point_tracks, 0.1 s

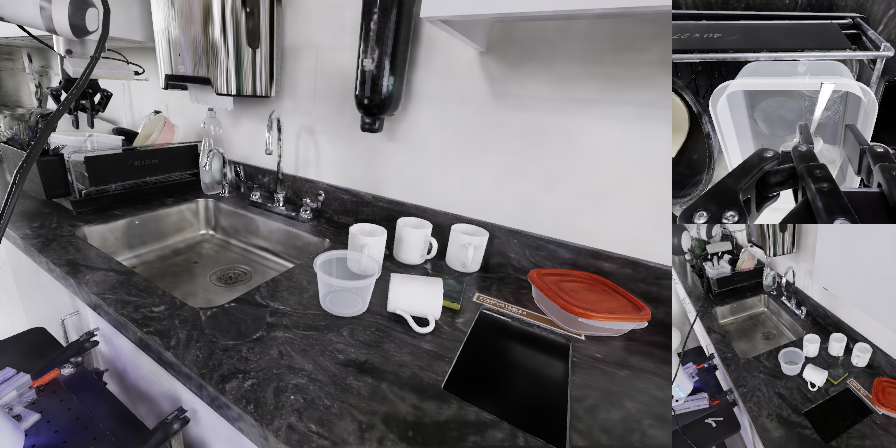R -653 -260 883, -29 82 49, -56 27 -78, 30. Camera 497, 7 -93 -36
0: (79.8, 75.6, 0.824)
1: (94.2, 123.2, 0.903)
2: (72.0, 124.0, 0.863)

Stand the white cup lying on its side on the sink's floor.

0: (79.4, 74.7, 0.822)
1: (93.9, 122.4, 0.900)
2: (71.9, 123.2, 0.862)
